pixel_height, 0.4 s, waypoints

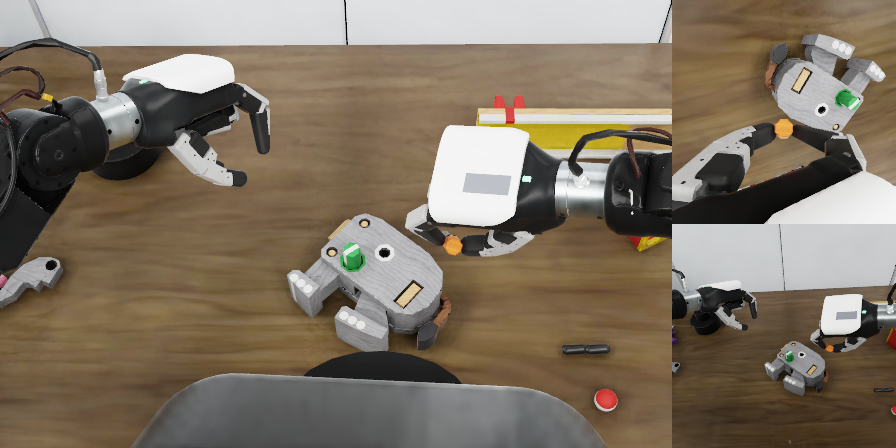R 69 755 439, -22 97 7, -95 -23 20, 15, tips -5 125 180, -4 158 176, -14 122 115, -33 124 111, -52 127 109. L -133 744 537, 53 81 -25, 53 -8 84, 28, tips 9 118 180, 8 166 176, 17 123 114, 36 124 110, 55 127 108. Camera 864, -5 85 52, 100 6 0

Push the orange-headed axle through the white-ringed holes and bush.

R414220131458522505485t500500500i500500500 L250161120500500500508r500500500
